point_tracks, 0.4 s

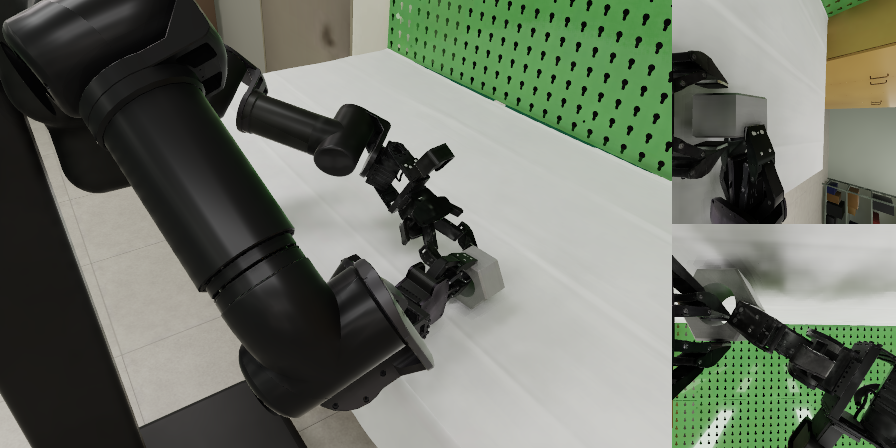R 211 73 870, 77 -36 52, 1 -82 -58, 24. L 211 63 913, 54 80 -26, -78 37 -50, 63. Camera 645, 0 -81 -58
0: (413.7, 300.6, 0.807)
1: (462.7, 278.7, 0.882)
2: (466.7, 258.2, 0.857)
10: (418.0, 205.8, 0.945)
11: (442.3, 270.8, 0.892)
12: (474.4, 251.4, 0.934)

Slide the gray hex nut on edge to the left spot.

0: (414.2, 300.7, 0.807)
1: (464.4, 273.5, 0.875)
2: (466.2, 264.1, 0.864)
10: (417.8, 206.1, 0.944)
11: (452.8, 264.7, 0.906)
12: (464.1, 257.9, 0.920)
